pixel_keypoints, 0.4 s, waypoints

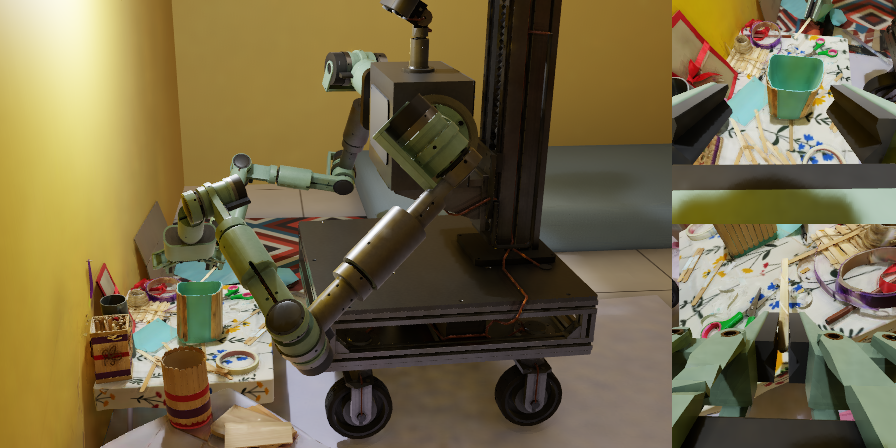R -317 105 2078, -14 85 -51, -93 6 36, 7. L -310 90 1648, -19 36 91, 97 -7 23, 68. Base. Head 0 58. Camera 876, 0 -94 -34

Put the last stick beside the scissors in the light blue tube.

R376448425377518447370518444 L355535500376561500331566500
